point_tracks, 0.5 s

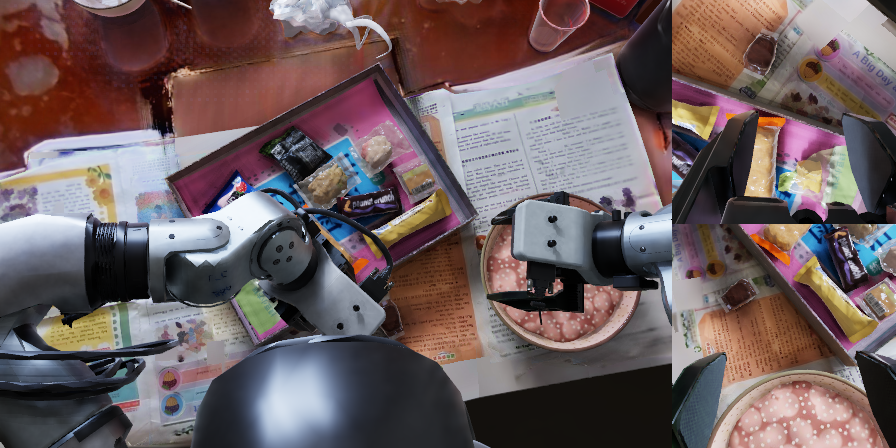R 164 34 579, -64 11 76, 14 -96 26, 71. L -6 83 600, 31 45 84, -68 72 -13, 48. Camera 713, 0 -21 -98
0: (622.7, 248.3, 0.488)
1: (497.8, 303.2, 0.568)
2: (503.6, 214.7, 0.591)
10: (285.8, 258.1, 0.499)
11: (307.3, 329.1, 0.595)
12: (352.4, 280.5, 0.605)

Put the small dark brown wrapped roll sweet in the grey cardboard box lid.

0: (730.9, 261.2, 0.477)
1: (577.0, 291.3, 0.560)
2: (600.9, 204.5, 0.579)
10: (387.0, 269.6, 0.514)
11: (355.7, 318.7, 0.621)
12: (414.7, 296.1, 0.627)
